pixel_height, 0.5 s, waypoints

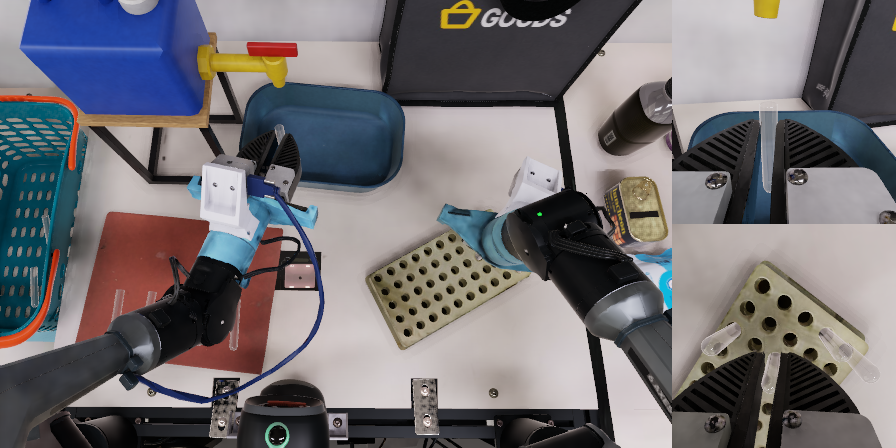R 213 636 148, 7 98 17, 90 2 -44, 9. L -73 562 272, 31 19 93, 95 -12 -29, 9. Camera 849, 0 96 28, 100 0 0

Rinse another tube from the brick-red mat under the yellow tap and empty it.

R488248213500500500491 L282107304524480510491
